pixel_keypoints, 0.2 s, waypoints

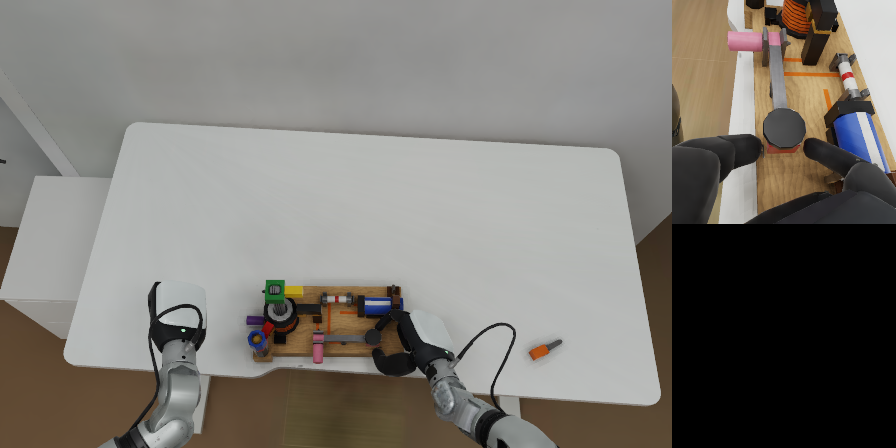R 86 225 1156, -70 15 70, 10 -95 31, 32, tips -11 88 192, -12 136 195, -17 98 120, -37 101 116, -58 103 121. L -279 165 1066, -37 9 92, 17 -97 16, 34, tips -6 79 199, -5 128 203, 5 92 124, 26 97 121, 46 101 126. Camera 1193, 0 -45 -89

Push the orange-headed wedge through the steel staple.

R603669482553694484554648485t500501500 L356642500350612501343660500t500500500i500500500
